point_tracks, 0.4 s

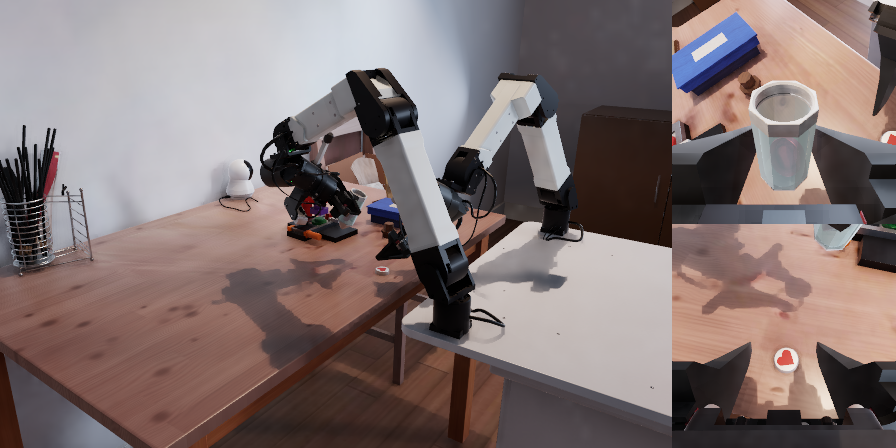R 105 57 1206, -69 52 50, 40 -30 87, 61. L 38 -39 1261, 65 39 65, 38 57 -73, 37. Camera 502, 1 -94 -33
0: (430.5, 221.2, 1.146)
1: (379.6, 258.2, 1.171)
2: (392.3, 245.1, 1.241)
10: (316.4, 182.0, 1.183)
11: (358.9, 213.4, 1.240)
12: (348.4, 199.2, 1.282)

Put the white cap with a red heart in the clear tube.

0: (429.7, 229.5, 1.151)
1: (378.7, 265.9, 1.175)
2: (391.6, 252.3, 1.247)
10: (316.4, 182.0, 1.183)
11: (355.4, 208.7, 1.253)
12: (351.7, 203.7, 1.268)
